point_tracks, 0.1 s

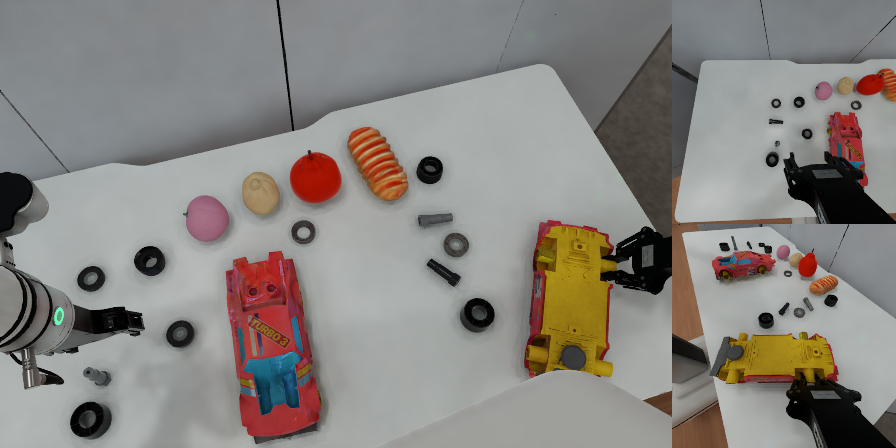R 392 62 742, -46 25 85, 24 -89 39, 20. L -254 121 566, -5 29 95, 96 -25 13, 62. Camera 748, 0 -45 -89
0: (700.4, 249.8, 0.640)
1: (611.2, 280.6, 0.735)
2: (612.1, 254.7, 0.750)
10: (49.1, 323.2, 0.452)
11: (139.5, 325.3, 0.571)
12: (62.6, 346.2, 0.561)

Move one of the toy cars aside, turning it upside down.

0: (698.8, 247.8, 0.639)
1: (609.2, 271.7, 0.737)
2: (609.7, 258.7, 0.745)
10: (49.2, 323.4, 0.452)
11: (139.7, 325.4, 0.572)
12: (62.8, 346.4, 0.561)
